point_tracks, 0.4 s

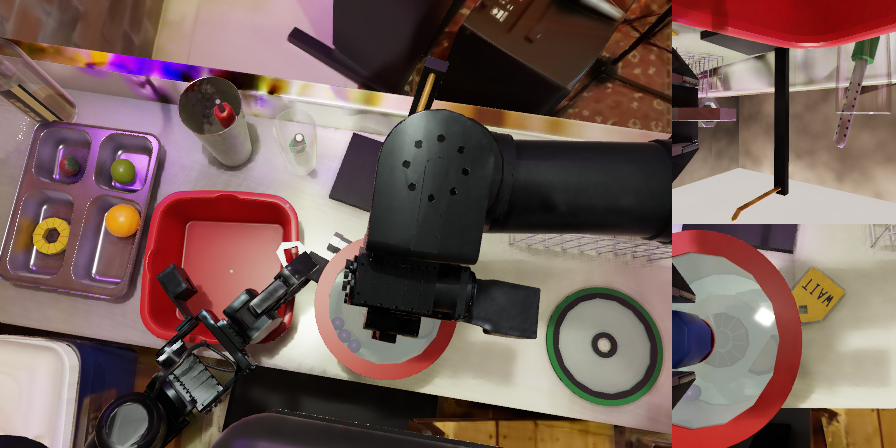R 62 95 600, 0 22 97, -18 96 -22, 52. L -39 59 668, 73 -67 13, -2 -22 -98, 42. Camera 802, 0 -23 -97
0: (397.5, 292.6, 0.483)
1: (390.6, 272.5, 0.608)
2: (381.3, 330.4, 0.592)
10: (241.4, 327.9, 0.652)
11: (305.7, 264.0, 0.638)
12: (309.2, 270.0, 0.698)

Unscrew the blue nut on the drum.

0: (396.9, 292.5, 0.483)
1: (392.1, 273.2, 0.608)
2: (377.4, 331.3, 0.591)
10: (240.0, 328.1, 0.653)
11: (305.1, 266.1, 0.662)
12: (306.0, 268.2, 0.682)
